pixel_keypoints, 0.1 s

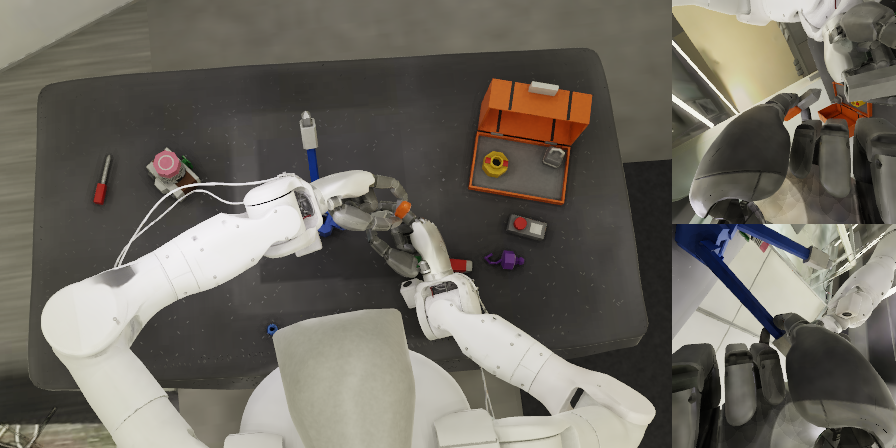R 64 -5 1443, -92 -35 19, -38 90 -21, 14, tips -45 -87 192, -42 -106 191, -23 -77 97, -4 -81 91, 15 -88 82. L 107 -15 1320, 81 47 35, 24 -81 54, 11, tips -40 87 193, -39 106 192, -21 75 100, -1 76 94, 18 83 84. Camera 1538, 0 -24 -97

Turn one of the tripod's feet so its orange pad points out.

R597531500537489499532504501t500500500i500500500 L509436498566481500564495506t500500500i500500500
